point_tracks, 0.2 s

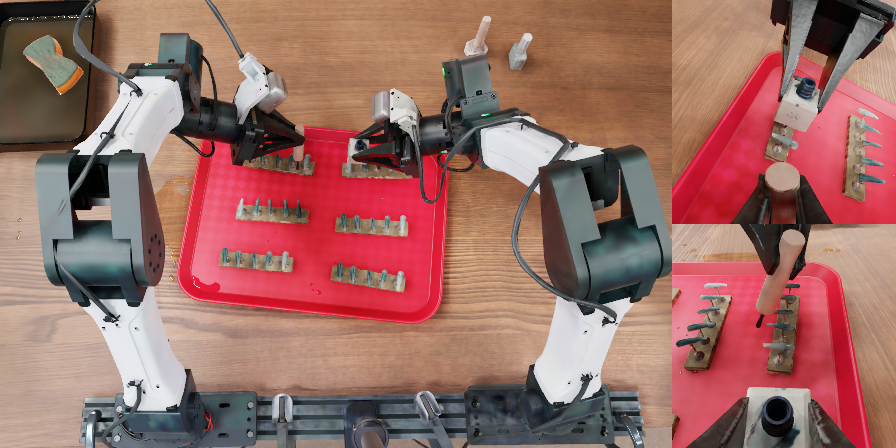R 41 -115 878, -91 9 40, 6 -94 35, 28. L -62 -128 854, 89 12 43, 19 78 -60, 13. Camera 891, 0 -29 -96
0: (442.2, 135.7, 0.830)
1: (362.9, 161.8, 0.869)
2: (364.2, 133.7, 0.886)
10: (213.0, 120.6, 0.802)
11: (295.5, 144.1, 0.844)
12: (292.2, 128.8, 0.864)

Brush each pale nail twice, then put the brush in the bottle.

0: (442.3, 135.8, 0.830)
1: (363.3, 153.6, 0.874)
2: (363.9, 141.8, 0.881)
10: (215.5, 121.8, 0.805)
11: (297.6, 142.1, 0.848)
12: (296.0, 132.5, 0.859)
